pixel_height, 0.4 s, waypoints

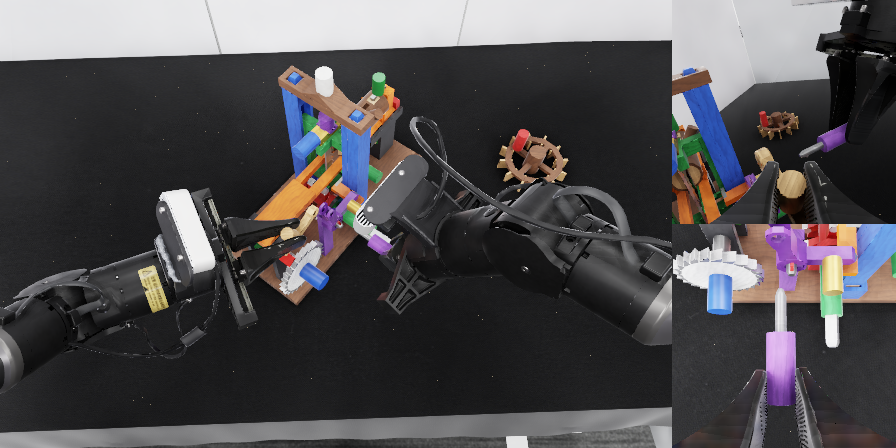R 53 547 252, -39 86 32, 62 -2 79, 14. L -60 516 260, 90 15 42, 39 21 -90, 13. Camera 704, -2 88 47, 100 2 0

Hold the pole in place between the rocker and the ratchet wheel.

R395255154500500500486 L293235176500500499487
